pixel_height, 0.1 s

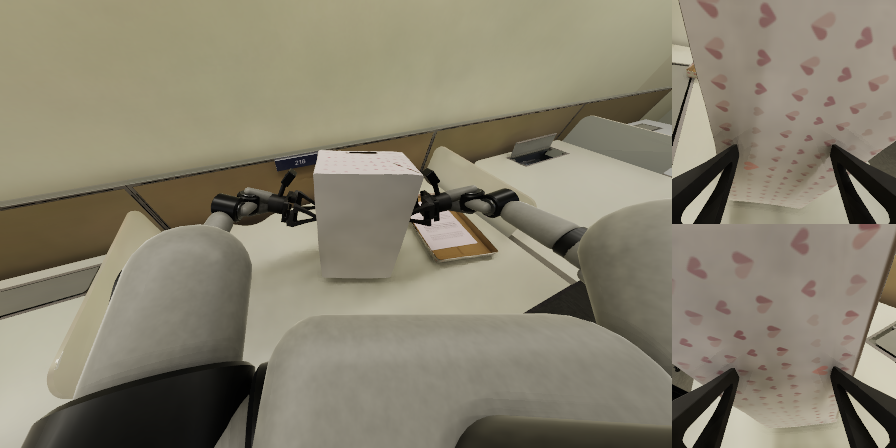R 204 395 432, -96 26 -7, 1 31 95, 85. L -66 393 432, 97 25 -2, 6 -31 -95, 84. Base. Camera 642, 0 72 69, 100 0 0

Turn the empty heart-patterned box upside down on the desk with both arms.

R399210251484504509501 L314209250486498493500
